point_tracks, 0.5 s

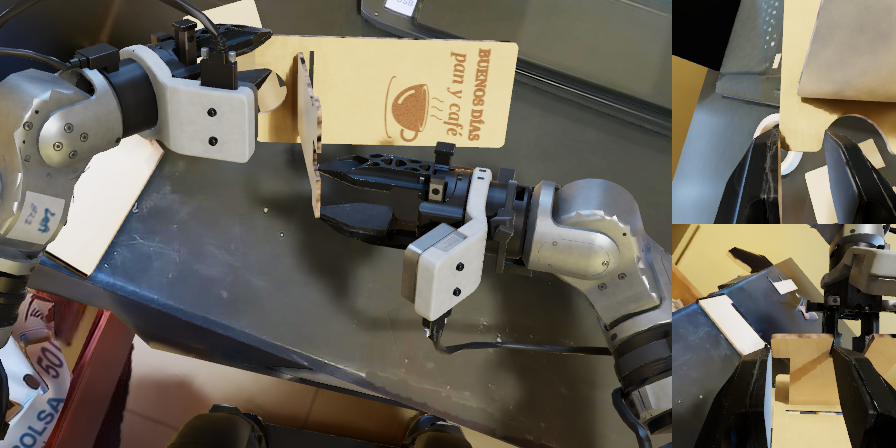R -2 -21 718, -97 -16 17, 2 -80 -59, 32. L -56 -121 755, 73 -34 60, -2 85 52, 23. Camera 881, 0 -15 -99
0: (509.3, 220.5, 0.697)
1: (332.9, 223.6, 0.733)
2: (334.7, 161.2, 0.702)
10: (115.4, 101.2, 0.683)
11: (258.0, 83.4, 0.766)
12: (256.9, 26.8, 0.743)

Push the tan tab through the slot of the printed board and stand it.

0: (510.6, 225.3, 0.693)
1: (333.9, 209.9, 0.720)
2: (334.5, 185.6, 0.708)
10: (117.9, 102.4, 0.682)
11: (261.9, 71.8, 0.758)
12: (261.8, 45.7, 0.748)
